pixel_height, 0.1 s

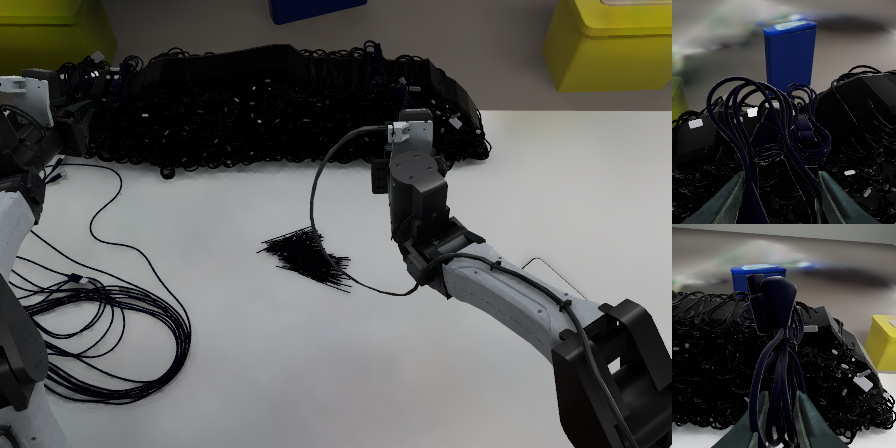R 104 621 526, 1 16 99, 100 -8 0, 15. L -423 632 600, 17 25 95, 99 -1 -17, 38. Camera 850, 0 86 51, 100 0 0

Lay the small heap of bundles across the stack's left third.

R411101231507525493485 L079094187496506498462
